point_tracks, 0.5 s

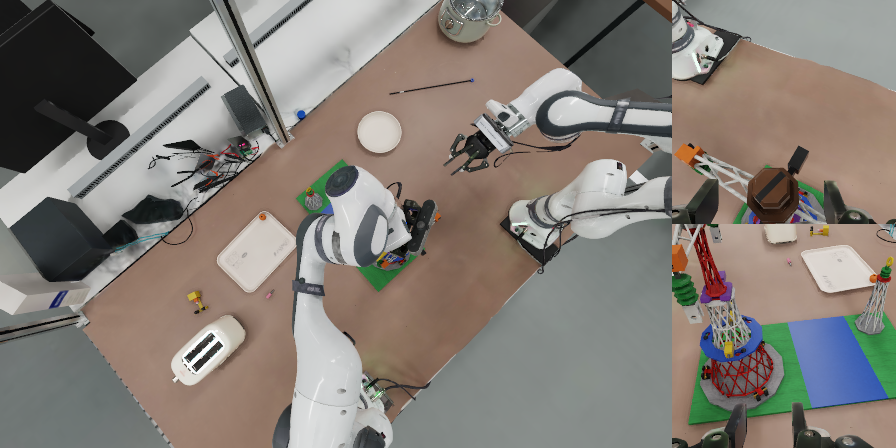R 375 -185 885, -61 55 57, -59 -80 13, 32. L 214 37 736, 60 32 73, -35 93 -11, 69. Camera 1181, 0 -14 -99
0: (484.9, 141.0, 0.816)
1: (456.0, 173.6, 0.882)
2: (445.8, 161.4, 0.889)
10: (395.5, 223.3, 0.648)
11: (409.6, 252.9, 0.731)
12: (420.1, 222.3, 0.741)

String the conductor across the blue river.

0: (475.6, 104.3, 0.867)
1: (450.4, 136.4, 0.954)
2: (442.4, 124.8, 0.965)
10: (367.2, 218.4, 0.628)
11: (383.6, 240.8, 0.723)
12: (390.0, 218.6, 0.728)
